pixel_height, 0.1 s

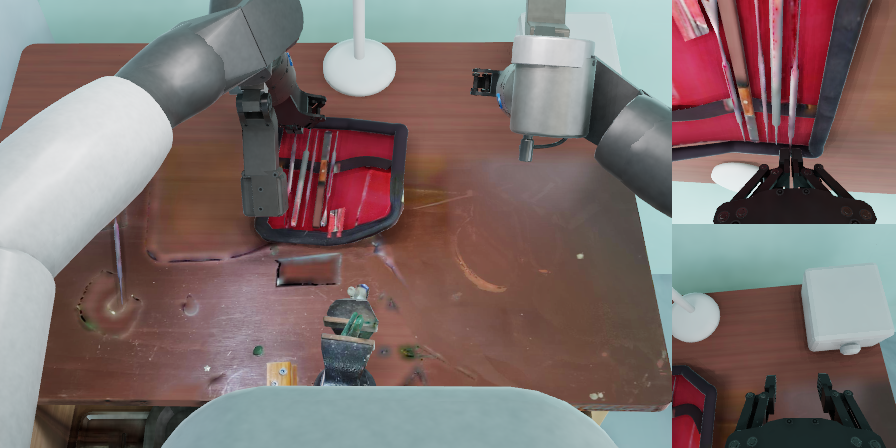R 160 725 628, 6 74 67, 100 1 -9, 39. L -73 826 658, 12 93 34, -99 9 10, 2. Camera 857, -3 84 53, 100 3 0

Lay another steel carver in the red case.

R512084132500500500501 L297131024499499500513
